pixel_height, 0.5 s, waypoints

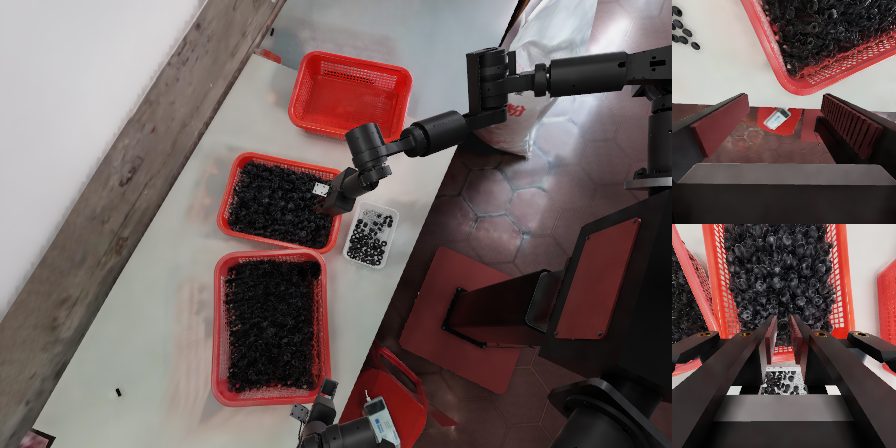R -42 1096 328, -33 94 12, 32 0 95, 17. L -40 1061 -171, -3 100 3, 39 -2 92, 86. Camera 1245, 0 97 24, 100 0 0

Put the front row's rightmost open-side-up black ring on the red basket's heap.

R310203141502500505495 L319408183500500500500
